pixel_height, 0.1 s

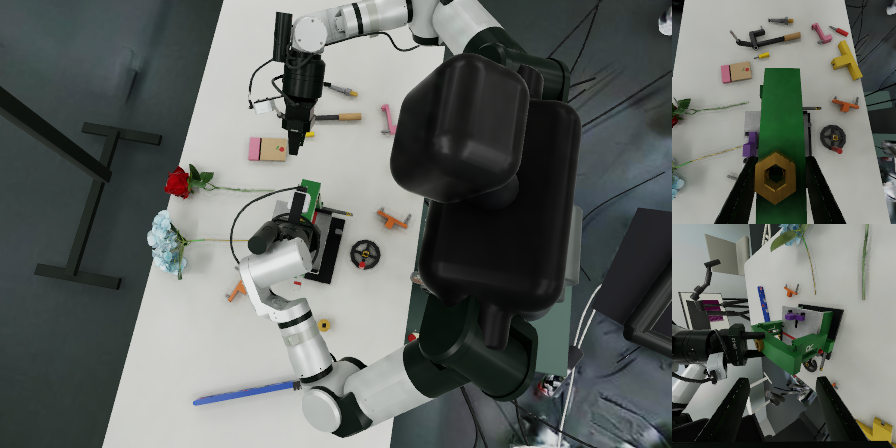R -85 953 403, -14 61 -78, 8 79 60, 69. L -84 1009 220, 11 87 49, 97 1 -23, 46. Camera 1250, 0 97 22, 100 0 0

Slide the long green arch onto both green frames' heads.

R298145298500500500501 L297228243500500500454
